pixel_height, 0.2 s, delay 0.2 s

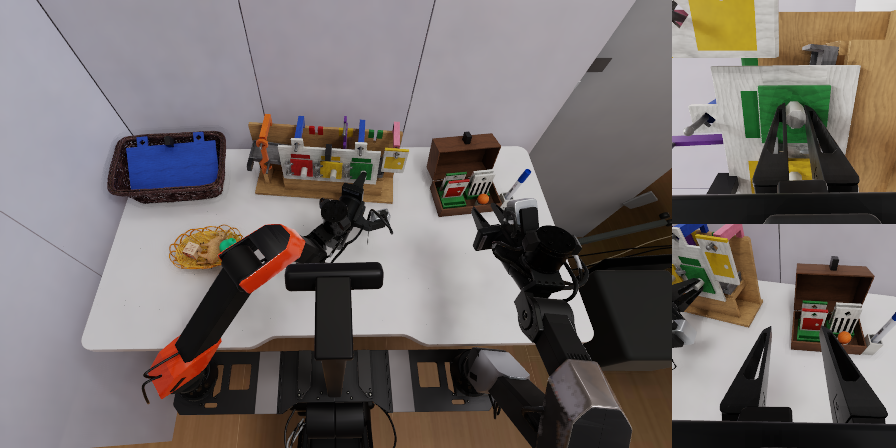R 308 624 394, -19 25 95, 98 0 19, 39. L 70 730 556, 39 -1 92, 1 100 1, 14. Camera 855, 0 87 50, 100 0 0

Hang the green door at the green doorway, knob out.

R479212225500498500518 L363178125499500500525
